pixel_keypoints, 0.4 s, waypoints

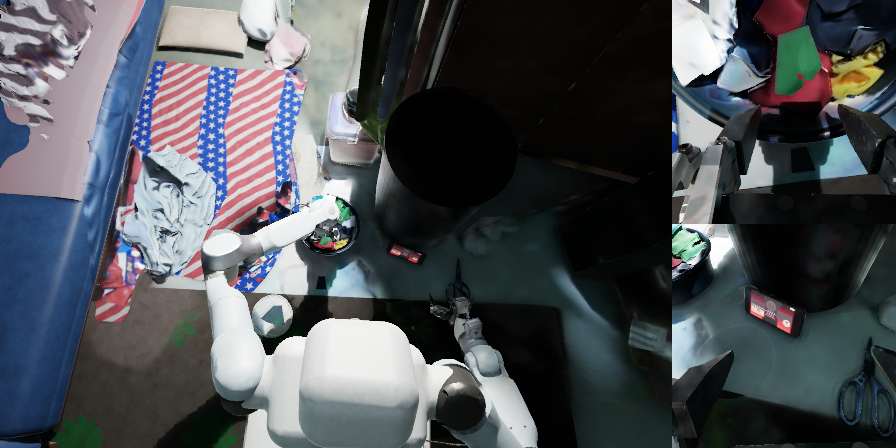R 373 232 1352, -17 -56 81, 98 -19 7, 101. L -41 59 1508, -1 32 95, 98 19 -5, 60. Camera 1570, 1 -32 -95

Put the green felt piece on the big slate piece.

L492503519503521518481512518
